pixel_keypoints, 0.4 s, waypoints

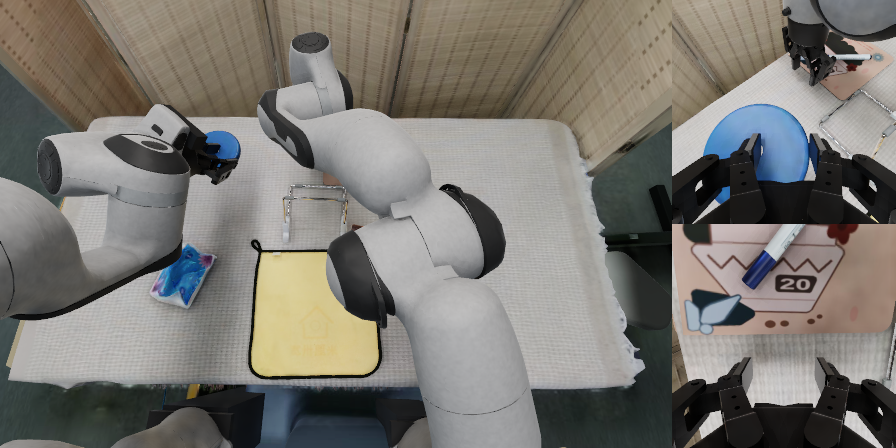R -58 -218 972, -3 36 93, -5 93 -36, 57. L -236 -140 746, 37 -21 90, 76 63 -16, 43. Camera 863, 0 -36 -93

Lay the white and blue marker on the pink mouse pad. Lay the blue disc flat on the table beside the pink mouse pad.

R477340514480363514479403511 L341404498390405502382394494
